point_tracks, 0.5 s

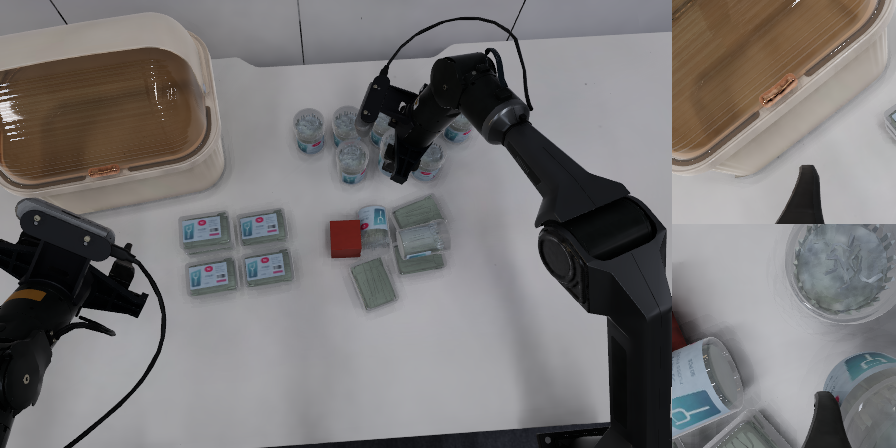R 95 -115 850, -27 29 92, 32 -87 37, 49. L -282 21 616, -3 -46 89, 87 42 25, 65. Camera 845, 0 -34 -94
0: (427.1, 117.2, 0.739)
1: (388.9, 170.3, 0.837)
2: (400.9, 135.0, 0.862)
10: (47.3, 303.4, 0.509)
11: (129.4, 256.6, 0.626)
12: (57.3, 226.9, 0.605)

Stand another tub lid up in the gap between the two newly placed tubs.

0: (421.5, 124.6, 0.770)
1: (387.5, 172.6, 0.871)
2: (397.5, 140.7, 0.892)
10: (46.4, 304.3, 0.509)
11: (129.1, 258.6, 0.626)
12: (56.2, 228.4, 0.605)
